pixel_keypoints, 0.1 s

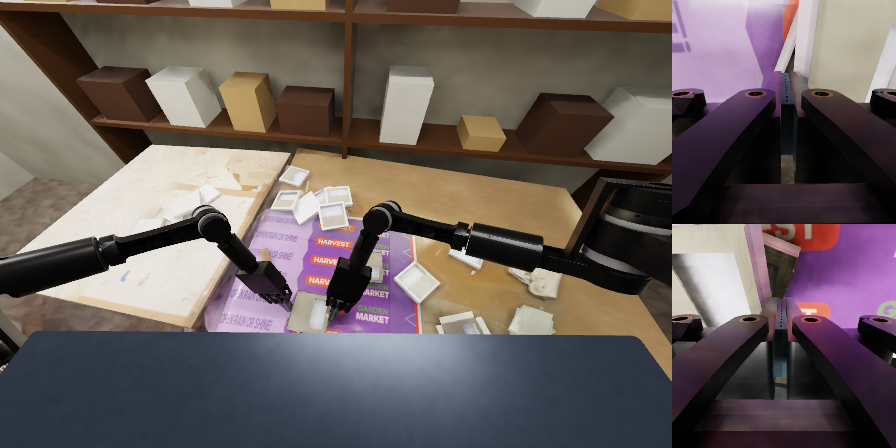R -10 275 691, -29 81 52, 94 33 0, 0. L -147 257 707, 32 71 63, 93 -10 -36, 0. Base. Camera 773, 0 -61 -79

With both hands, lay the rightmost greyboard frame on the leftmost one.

R509597505494633504499637505 L435593506457624505451624505 B500500500
